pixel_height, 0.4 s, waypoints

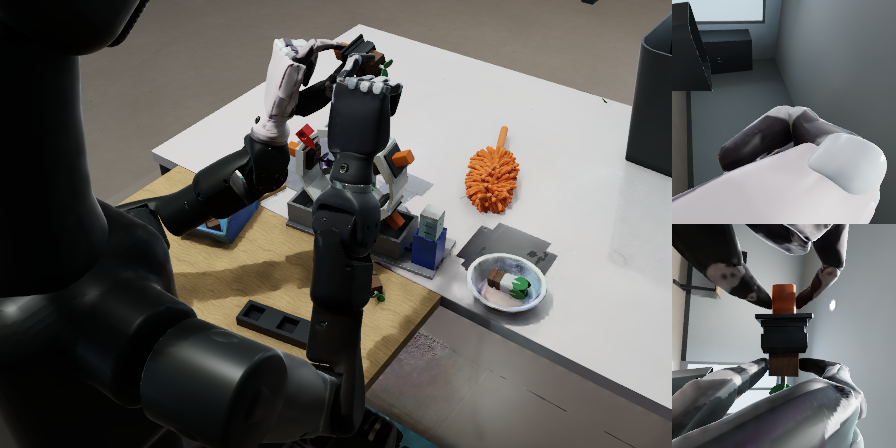R 43 423 805, 28 -23 93, -24 -96 -16, 23, tips -14 90 166, -12 130 173, -20 99 121, -39 101 117, -57 106 111. L 6 425 843, 94 -33 12, -32 -94 -14, 18, tips 8 103 163, 7 144 175, 24 114 117, 31 107 108, 55 106 110. Camera 834, -1 65 76, 100 2 0

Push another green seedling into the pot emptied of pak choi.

R371065410500499499477t500500500i500500500 L346054410500501500482t500500500i500500500l500500500
